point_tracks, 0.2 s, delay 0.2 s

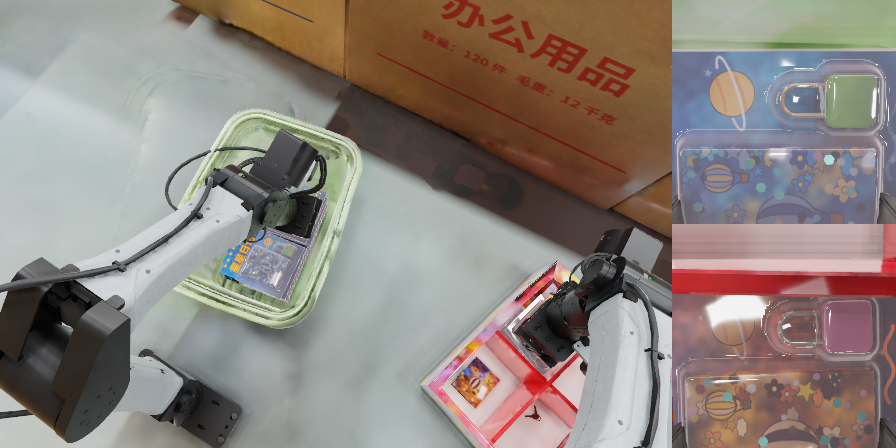R 325 165 672, 8 38 92, -76 62 -19, 67. L -79 -24 755, 10 2 99, 94 31 -10, 67. Camera 783, 0 -34 -94
0: (577.6, 315.0, 0.561)
1: (562.6, 311.4, 0.680)
2: (525.1, 348.3, 0.663)
10: (274.0, 206.4, 0.635)
11: (314.2, 218.1, 0.750)
12: (267.6, 202.6, 0.759)

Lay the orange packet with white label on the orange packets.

0: (566.3, 304.0, 0.585)
1: (551.5, 315.4, 0.698)
2: (521.9, 346.8, 0.676)
10: (274.0, 206.5, 0.635)
11: (311.2, 217.1, 0.751)
12: (270.6, 203.6, 0.759)
